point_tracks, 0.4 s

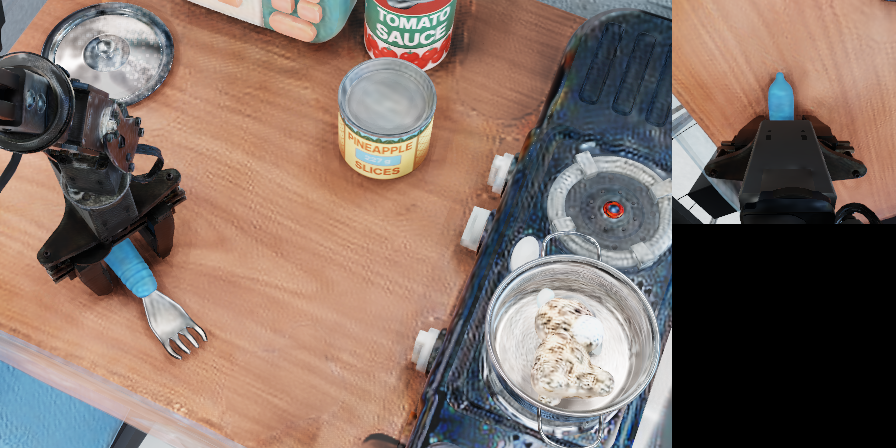R -141 21 730, 0 46 89, 79 -54 29, 35. Camera 666, 0 -47 -88
0: (88.6, 162.3, 0.623)
1: (88.9, 278.4, 0.722)
2: (158.9, 232.6, 0.738)

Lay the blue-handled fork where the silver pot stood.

0: (62.1, 87.4, 0.576)
1: (64.3, 225.3, 0.674)
2: (141.6, 176.0, 0.691)
